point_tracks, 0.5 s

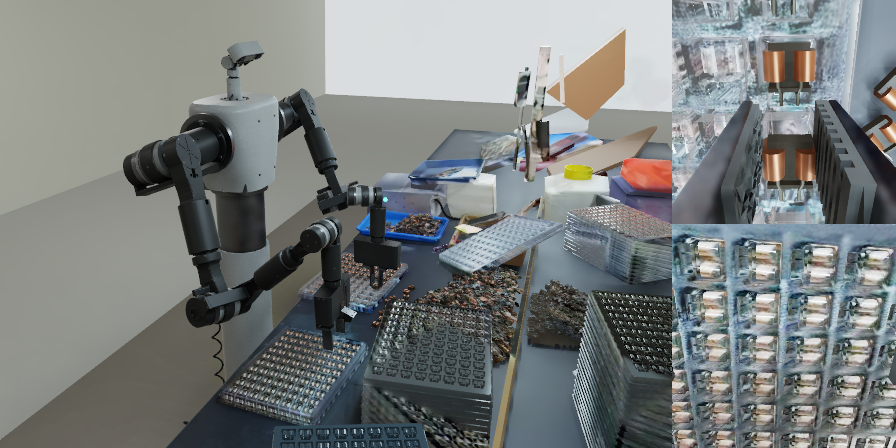R -4 278 1505, 3 95 32, -35 31 -88, 80. L 126 182 1897, 0 94 34, 89 15 -42, 18. Camera 874, 0 -94 -34
0: (332.6, 292.1, 1.467)
1: (341.1, 326.7, 1.550)
2: (327.0, 346.0, 1.461)
10: (377.1, 246.7, 1.857)
11: (381.8, 283.5, 1.889)
12: (370.6, 281.1, 1.905)

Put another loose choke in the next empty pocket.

10: (377.4, 248.4, 1.858)
11: (380.8, 285.0, 1.893)
12: (371.2, 282.8, 1.906)
